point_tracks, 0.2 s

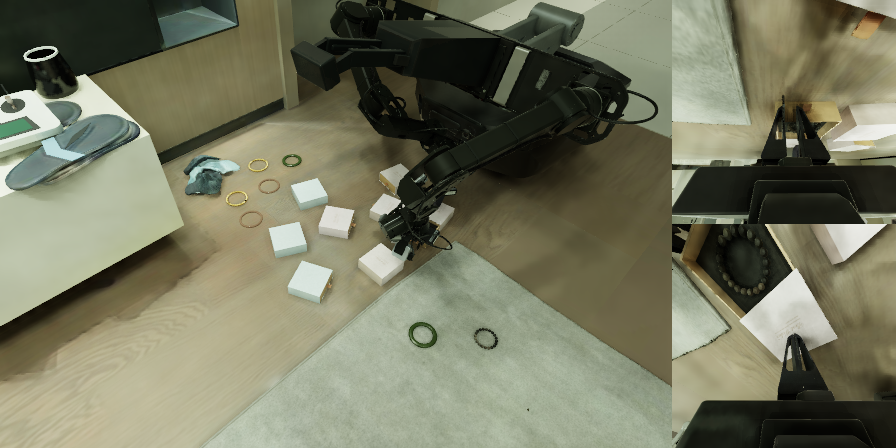R 311 -62 1295, -5 80 60, -23 -60 77, 0. L 240 48 1219, 20 46 87, -79 -45 42, 14. Camera 948, 0 -69 -73
0: (445.9, 169.4, 1.223)
1: (439.0, 205.6, 1.287)
2: (436.4, 202.0, 1.302)
10: (418.0, 221.5, 1.115)
11: (414.2, 237.9, 1.226)
12: (424.5, 243.5, 1.212)

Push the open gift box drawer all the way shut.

0: (444.5, 171.2, 1.231)
1: (438.0, 207.1, 1.296)
2: (435.3, 203.4, 1.311)
10: (427.1, 211.1, 1.140)
11: (423.3, 227.9, 1.252)
12: (433.3, 233.1, 1.237)
